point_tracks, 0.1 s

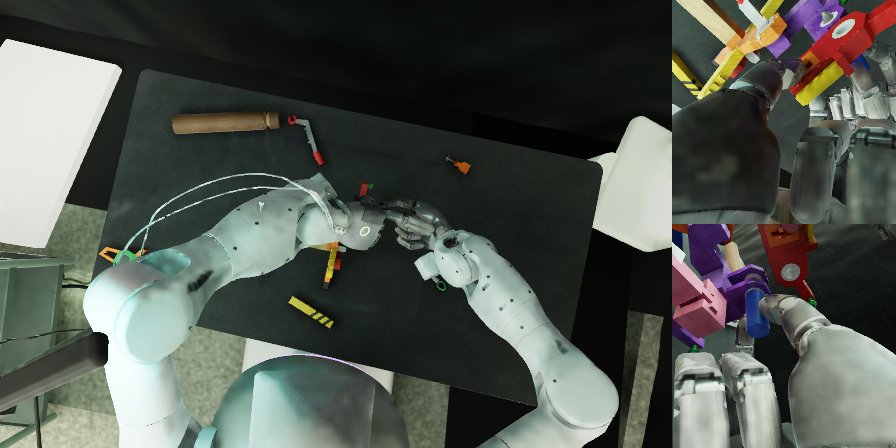R 96 -30 1142, -99 -17 -1, -4 29 -95, 14, tips -45 -85 195, -43 -106 196, -27 -79 96, -7 -82 91, 12 -87 82. L 42 -1 1091, 1 -23 97, 99 14 3, 12, tips -46 84 191, -48 107 192, -26 78 96, -7 82 92, 11 86 82. Camera 1287, 0 -4 -100
0: (434.8, 219.6, 1.143)
1: (380.1, 208.2, 1.158)
2: (380.7, 212.4, 1.126)
3: (-0.045, -0.085, 0.195)
4: (-0.043, -0.106, 0.196)
5: (-0.027, -0.079, 0.096)
6: (-0.007, -0.082, 0.091)
7: (0.012, -0.087, 0.082)
10: (358.1, 238.4, 0.974)
11: (363.9, 224.5, 1.091)
12: (348.5, 222.3, 1.090)
13: (-0.046, 0.084, 0.191)
14: (-0.048, 0.107, 0.192)
15: (-0.026, 0.078, 0.096)
16: (-0.007, 0.082, 0.092)
17: (0.011, 0.086, 0.082)

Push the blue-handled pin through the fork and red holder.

0: (434.8, 219.6, 1.143)
1: (380.3, 209.0, 1.152)
2: (380.6, 211.5, 1.133)
10: (358.5, 238.8, 0.975)
11: (362.0, 224.4, 1.092)
12: (352.5, 223.1, 1.091)
13: (-0.047, 0.083, 0.191)
15: (-0.026, 0.078, 0.097)
